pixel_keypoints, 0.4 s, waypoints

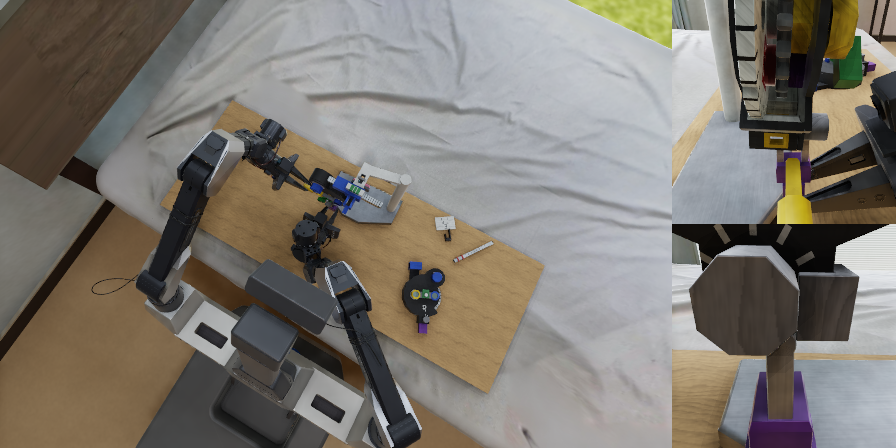R -13 -46 1211, 43 -69 58, 89 44 -13, 24. L -90 -112 1156, 76 51 40, -46 86 -21, 15. Camera 1229, 0 -23 -97

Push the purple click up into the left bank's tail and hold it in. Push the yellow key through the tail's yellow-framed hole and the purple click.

R478517501494474499499478501 L436409500468448501472439499
